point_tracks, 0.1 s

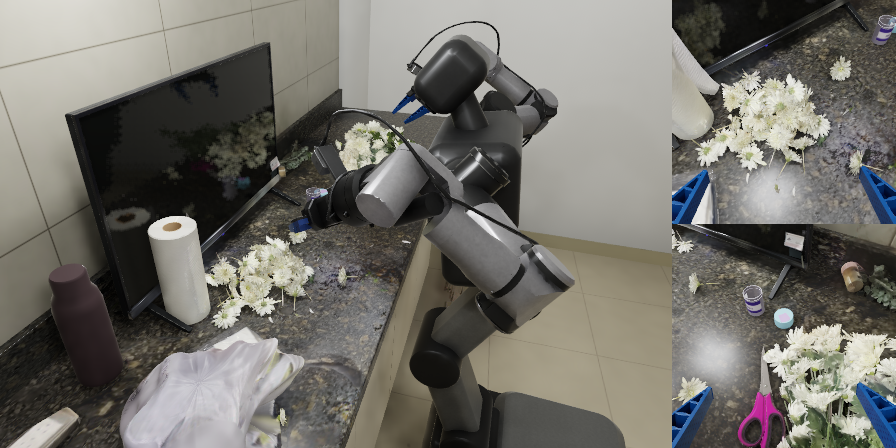R 210 -345 1519, -77 63 13, -25 -47 84, 101. L -38 -6 924, -48 17 86, 82 -26 51, 101. Camera 720, 0 -87 -50
0: (431.7, 90.7, 1.503)
1: (409.0, 121.2, 1.467)
2: (395.1, 110.5, 1.570)
10: (347.1, 208.9, 0.820)
11: (341.7, 213.1, 0.954)
12: (289.1, 229.4, 0.893)

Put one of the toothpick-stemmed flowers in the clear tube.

0: (417.5, 93.5, 1.481)
1: (403.7, 127.6, 1.434)
2: (380.9, 117.3, 1.525)
10: (346.4, 196.2, 0.863)
11: (356.3, 203.0, 0.995)
12: (300.6, 212.1, 0.959)
